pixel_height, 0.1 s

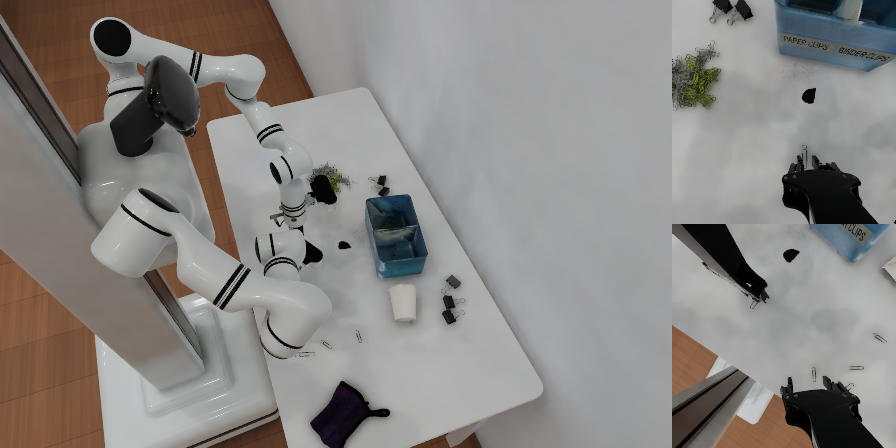R -123 1044 466, -4 100 3, 82 5 -57, 62. L -101 1057 669, 0 100 0, 35 0 -94, 22. Camera 1088, 0 82 58, 100 0 0

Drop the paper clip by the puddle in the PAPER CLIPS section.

R287319026500499500501 L299253014500500500499
